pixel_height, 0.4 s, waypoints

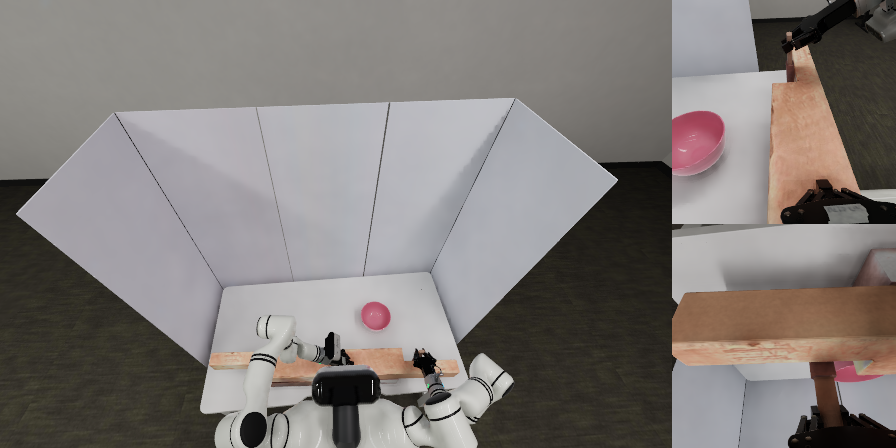R 356 1217 364, -2 52 85, -100 1 -3, 24. L 70 1264 334, 71 70 2, 3 0 -100, 0. Camera 1421, 0 75 66, 100 -1 0

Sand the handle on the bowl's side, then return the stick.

R417352205500500500476 L350364155500500501500
